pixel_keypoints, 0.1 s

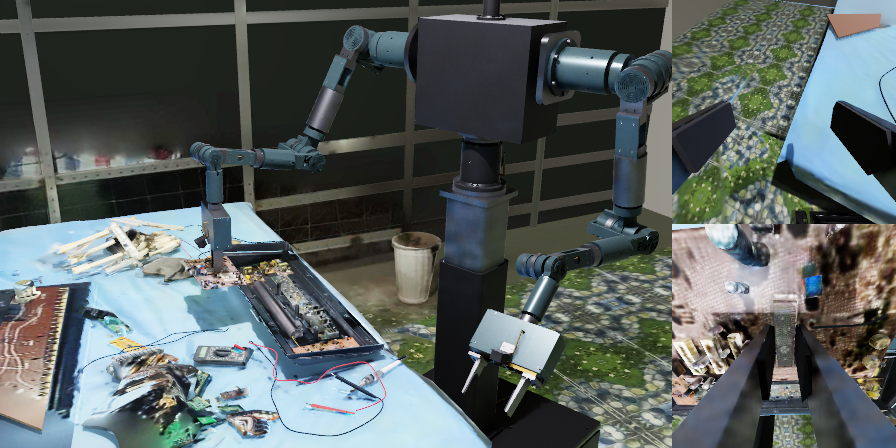R -302 106 1884, -2 94 34, -35 -32 88, 14. L 275 314 1329, -51 81 -29, -72 -22 66, 80. Base. Camera 880, 0 -94 -34

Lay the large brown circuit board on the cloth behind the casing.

R368499506371567510370562503 L681675500629744500676775500 B500500500
